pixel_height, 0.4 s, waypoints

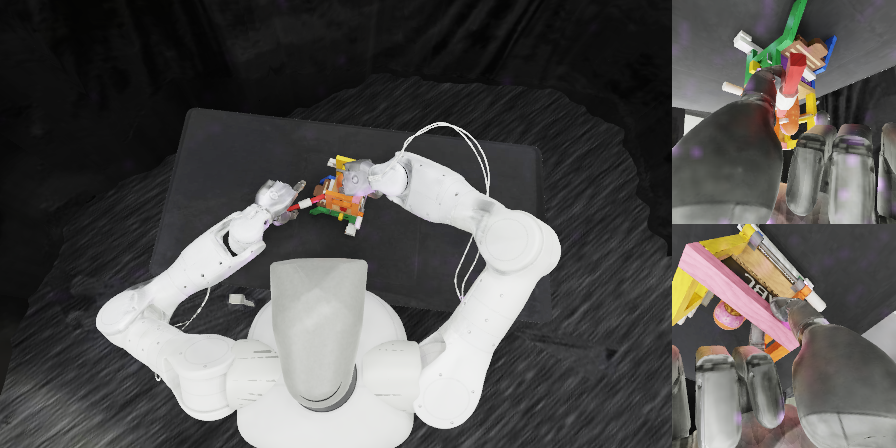R 57 1068 431, 10 94 32, 96 0 -29, 17, tips -42 -83 196, -41 -107 197, -24 -78 98, -3 -82 92, 18 -87 80. L -122 1096 409, 20 92 34, 21 -38 90, 56, tips -51 61 200, -50 127 200, -25 75 101, -5 78 96, 15 80 86. Camera 1288, -1 96 30, 100 1 0

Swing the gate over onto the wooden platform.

R360189221500500500483t500500500r500500500 L292192193500500500503t500500500i500500500l500500500
